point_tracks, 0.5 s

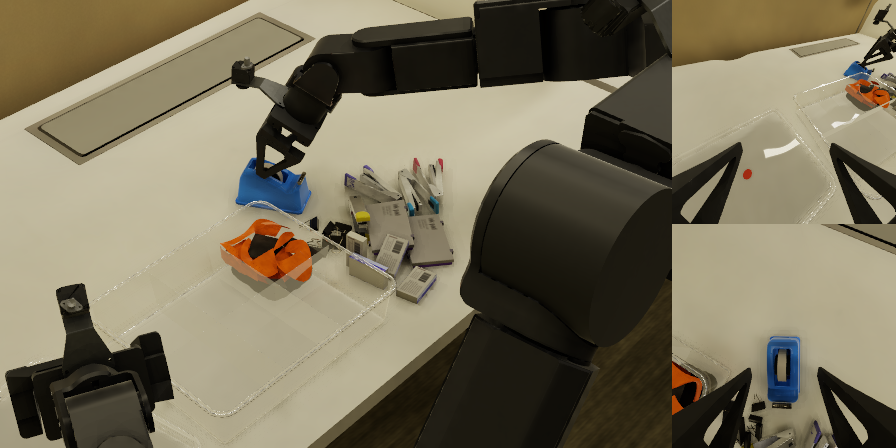R -87 -94 1504, -47 65 60, 24 -56 79, 75. L -251 143 1095, -33 -15 93, 93 -23 29, 99. Camera 949, -1 -77 -63
0: (312.3, 92.7, 1.432)
1: (262.1, 173.7, 1.466)
2: (282.0, 138.1, 1.541)
10: (99.2, 404.0, 0.983)
11: (142.7, 351.3, 1.112)
12: (23.8, 383.8, 1.077)

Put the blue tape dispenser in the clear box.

0: (309.9, 106.1, 1.440)
1: (261.1, 186.5, 1.476)
2: (280.4, 150.2, 1.550)
10: (99.3, 404.0, 0.983)
11: (142.6, 351.4, 1.112)
12: (23.7, 383.8, 1.077)
